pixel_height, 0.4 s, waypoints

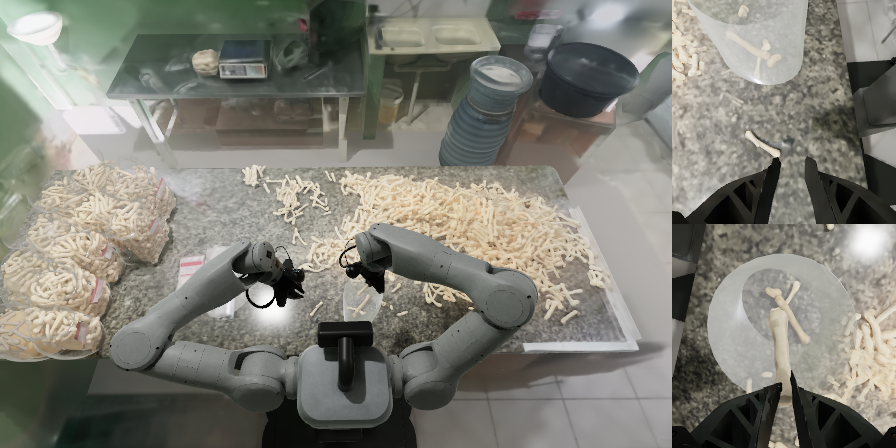R 103 1014 422, 0 100 0, -32 0 95, 11. L -109 1031 391, 42 91 -3, -7 0 -100, 20. Camera 1285, 0 85 53, 100 0 0

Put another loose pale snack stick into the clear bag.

R365293180500500500499 L302294253500500500501
